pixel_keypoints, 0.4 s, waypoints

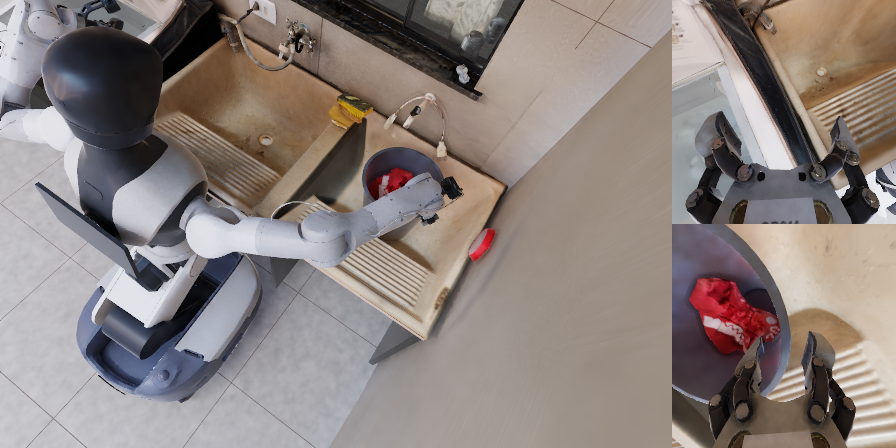R 295 -38 1248, 23 16 96, 43 87 -25, 55. L -668 -597 1233, 61 -9 79, 53 79 -31, 126. Camera 1353, 11 -44 -89

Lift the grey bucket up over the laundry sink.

R588477528584476525593499526
